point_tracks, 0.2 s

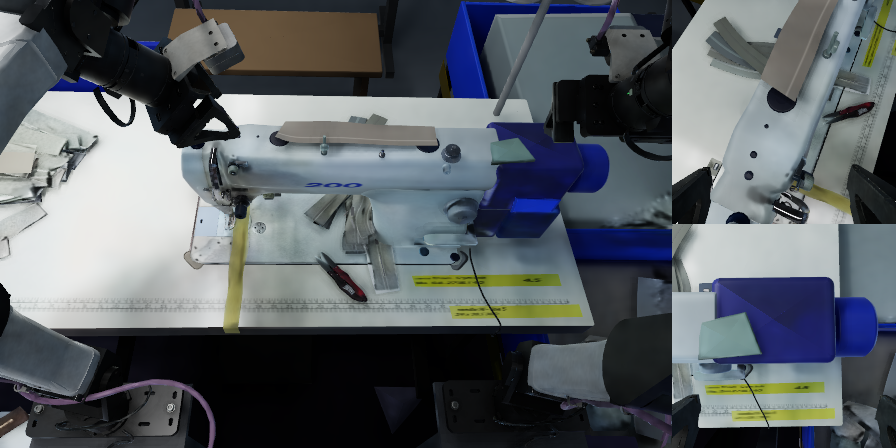R 313 -120 602, -2 6 100, 100 1 2, 90. L -147 -142 616, 58 18 80, 42 77 -47, 69. Camera 758, 4 -52 -85
0: (653.8, 95.6, 0.483)
1: (544.9, 126.2, 0.601)
2: (632.7, 127.3, 0.603)
10: (133.9, 70.7, 0.520)
11: (231.2, 135.5, 0.595)
12: (209.6, 88.8, 0.637)

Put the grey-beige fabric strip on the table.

10: (170.5, 57.5, 0.543)
11: (256.4, 132.0, 0.606)
12: (249.4, 83.3, 0.651)
